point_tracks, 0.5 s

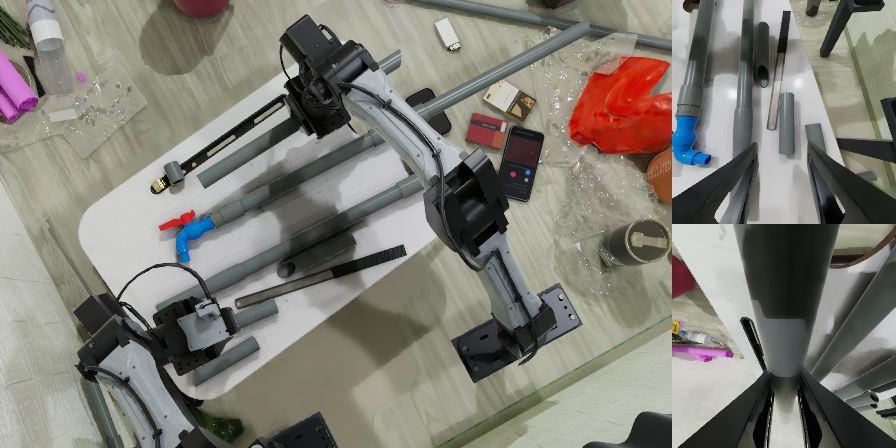R -58 -173 1245, -35 20 91, 54 84 3, 26. L -187 157 1191, 56 -16 81, 43 90 -11, 52. Camera 1285, 0 -14 -99
0: (325.9, 93.7, 1.135)
1: (293.6, 107.9, 1.244)
2: (308.8, 131.3, 1.245)
10: (161.2, 345.8, 1.093)
11: (227.3, 344.3, 1.186)
12: (208.6, 302.7, 1.195)

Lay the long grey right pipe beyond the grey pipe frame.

0: (310.9, 103.9, 1.173)
1: (286.6, 122.9, 1.284)
2: (292.8, 132.9, 1.284)
10: (161.1, 345.7, 1.099)
11: (226.3, 347.6, 1.192)
12: (209.5, 305.4, 1.201)
